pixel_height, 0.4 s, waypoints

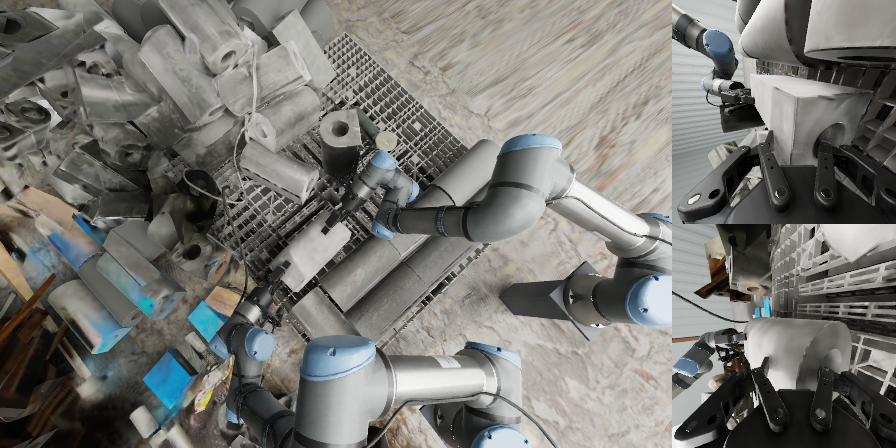R -18 1080 226, -58 54 -60, 38 84 39, 68. L -159 1076 94, 49 46 74, -26 89 -38, 57. Camera 1204, 1 97 22, 100 -1 0

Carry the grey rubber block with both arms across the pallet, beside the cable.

R325232122500498500477 L283272128500498500480
